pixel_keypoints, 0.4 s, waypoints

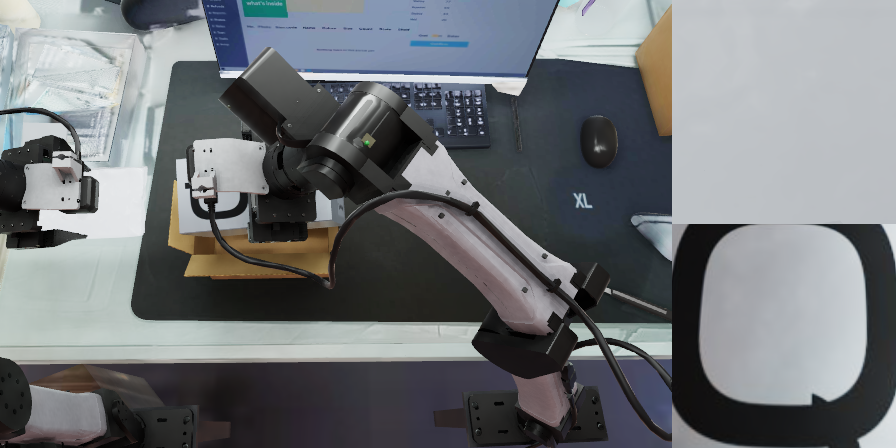R -94 -42 628, -48 13 87, -8 -99 10, 92. L -341 -28 705, 40 15 91, 1 99 -17, 88. Camera 865, 1 -35 -94

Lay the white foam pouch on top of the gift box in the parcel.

R441461578408517575402434558 L157439500242522501248416499
